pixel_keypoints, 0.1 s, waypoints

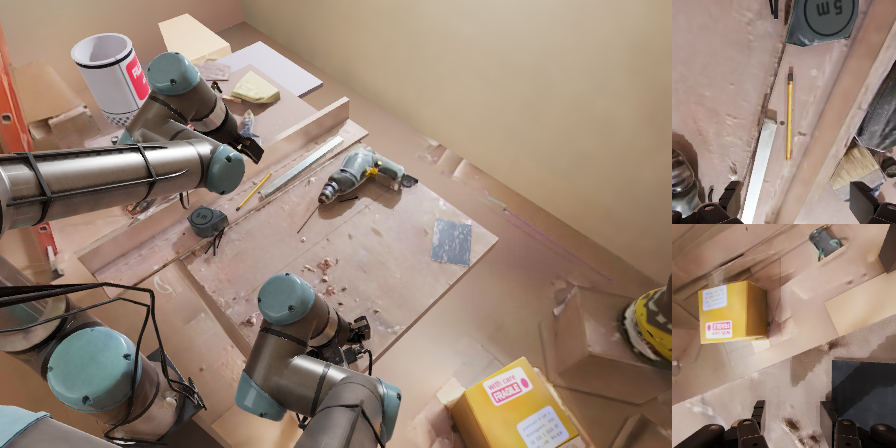R 25 252 853, 32 48 82, -89 45 9, 48. L -218 -166 986, 17 27 95, -87 -42 28, 87. Camera 852, 0 -61 -79

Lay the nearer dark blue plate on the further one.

R482665497518678497488699497 L385358500388381501427408499
